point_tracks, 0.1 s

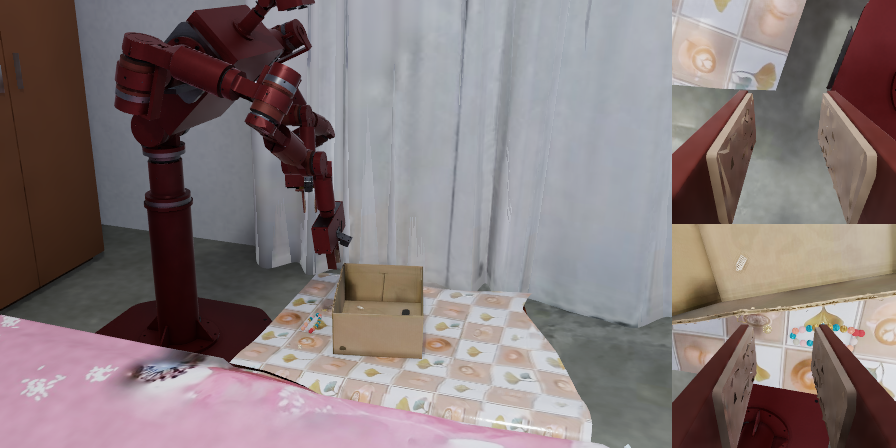R -5 97 1851, 12 87 49, -27 50 -82, 24. L -78 -48 2153, 4 100 9, -100 3 3, 27. Camera 905, 0 -94 -34
0: (328.3, 221.4, 1.793)
1: (336.2, 256.7, 1.869)
2: (331.6, 265.9, 1.833)
10: (308.7, 168.7, 2.142)
11: (302.6, 208.6, 2.153)
12: (318.0, 208.1, 2.152)

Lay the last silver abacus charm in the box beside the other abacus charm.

0: (324.4, 223.0, 1.787)
1: (333.7, 259.3, 1.860)
2: (327.4, 268.1, 1.824)
10: (308.7, 168.7, 2.142)
11: (302.7, 208.6, 2.153)
12: (317.8, 208.1, 2.152)
